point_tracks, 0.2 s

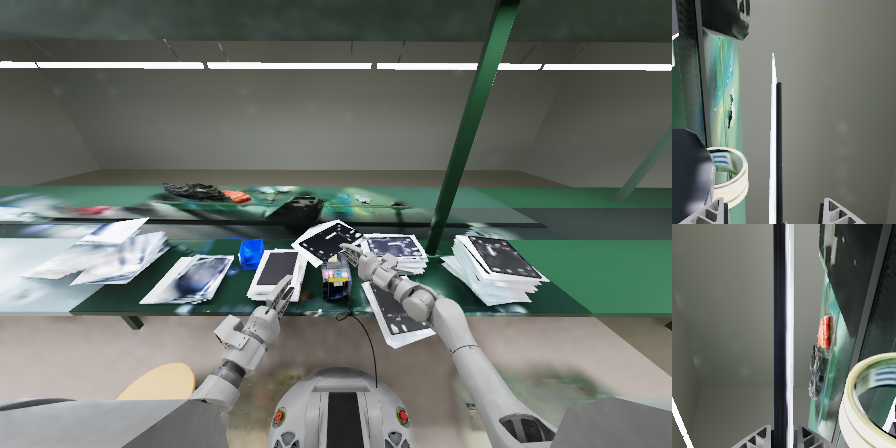R 28 96 766, -65 -38 66, 0 86 51, 9. L -147 193 601, 29 -48 83, 1 -87 -50, 44. Base. Camera 672, 0 -87 -50
0: (365.4, 263.2, 0.687)
1: (343.0, 244.9, 0.758)
2: (342.9, 250.6, 0.773)
10: (267.1, 318.8, 0.502)
11: (288.3, 277.7, 0.585)
12: (290.6, 291.9, 0.617)
base: (0.000, 0.000, 0.000)

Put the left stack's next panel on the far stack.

0: (366.9, 263.2, 0.687)
1: (345.1, 245.3, 0.762)
2: (345.0, 249.3, 0.772)
